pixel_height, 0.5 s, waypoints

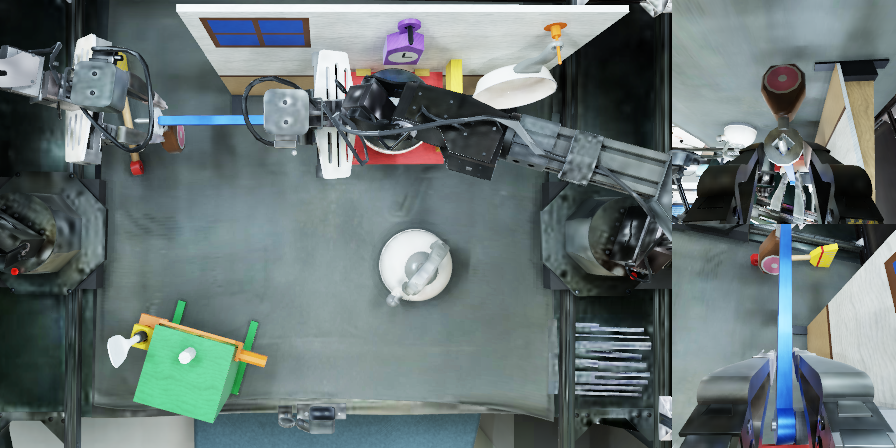R -51 672 156, -67 74 13, -2 -19 98, 13. L -227 671 154, 66 75 -8, 8 3 100, 37. Camera 868, 2 100 2, 100 -2 0

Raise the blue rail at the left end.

R287121198500500501487 L165118209502501496484
